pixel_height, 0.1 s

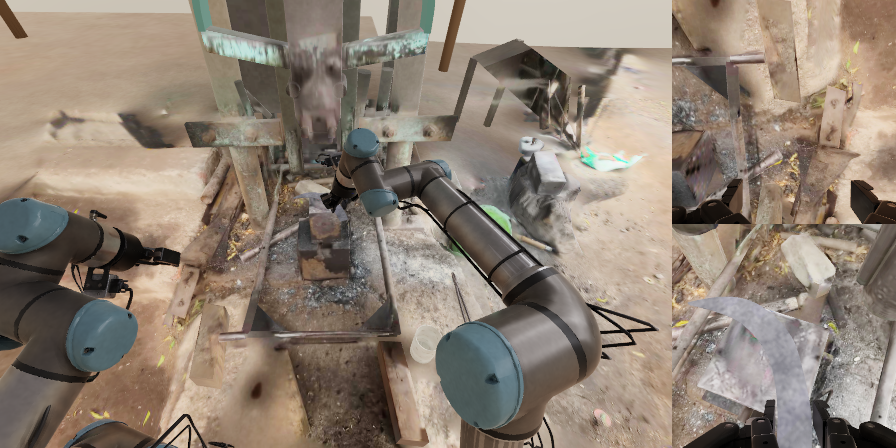R 11 626 693, -16 93 33, 91 1 41, 35. L -408 551 417, 2 88 47, -100 1 2, 88. Camera 961, 0 71 70, 100 -1 0

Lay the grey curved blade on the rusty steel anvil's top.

R338207336500500500514
